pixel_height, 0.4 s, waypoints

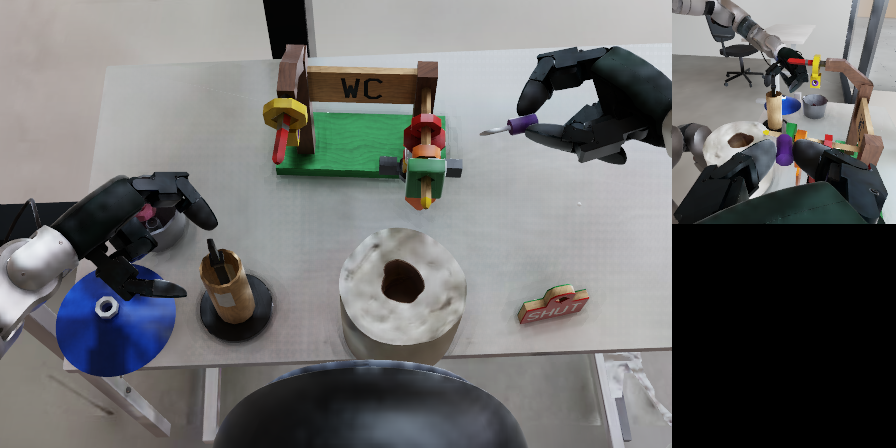R 154 564 386, -94 25 -22, -23 1 97, 12, tips -13 77 129, -13 98 127, -50 44 61. L -155 644 302, 90 32 -30, 31 0 95, 62, tips 32 49 123, 35 121 129, 53 42 46. Camera 766, -3 89 46, 100 3 0

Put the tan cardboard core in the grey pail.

R529125202500500500488i500500500m500500500 L221272100500500500507t500500500i500499500
